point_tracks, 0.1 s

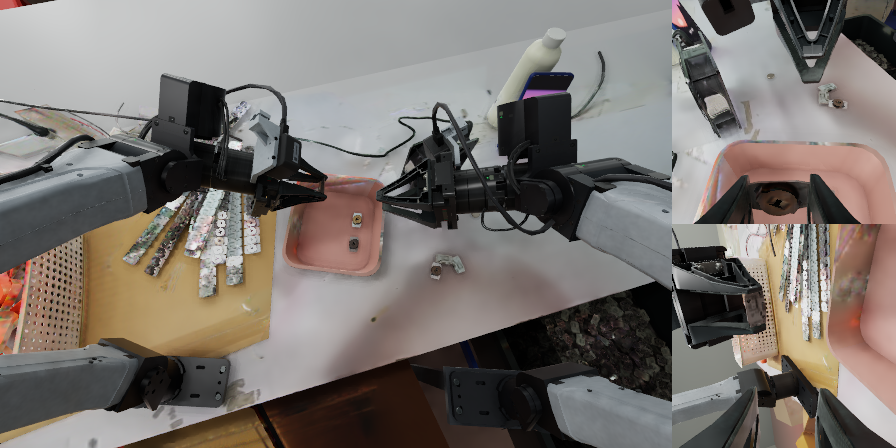R 76 -35 428, -92 6 38, 37 40 84, 30. L -28 -56 445, 93 13 34, -2 95 -33, 29. Camera 554, -2 -39 -92
0: (482.4, 190.3, 0.382)
1: (385.0, 190.7, 0.407)
2: (392.9, 207.2, 0.448)
10: (232.5, 170.6, 0.405)
11: (316.6, 201.5, 0.437)
12: (317.9, 171.6, 0.453)

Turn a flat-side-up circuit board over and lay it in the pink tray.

0: (504.1, 206.3, 0.369)
1: (405.3, 217.7, 0.424)
2: (420.4, 232.2, 0.457)
10: (234.8, 171.1, 0.411)
11: (307.9, 211.1, 0.467)
12: (310.4, 185.7, 0.484)
